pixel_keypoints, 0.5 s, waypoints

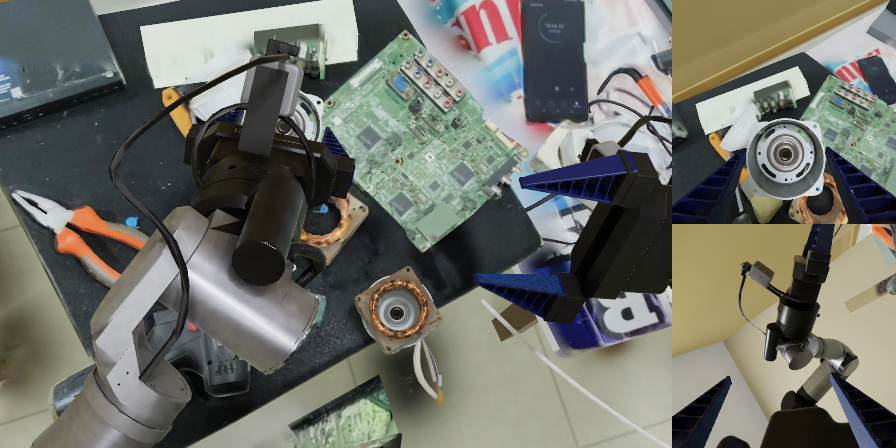R 134 6 791, -97 -12 -22, -24 72 65, 103. L -49 -93 945, 12 -53 84, 98 21 -1, 81. Camera 1022, 0 -22 -98

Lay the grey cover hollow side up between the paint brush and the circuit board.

R807538500699420498644594502 L451408537481349546420355543
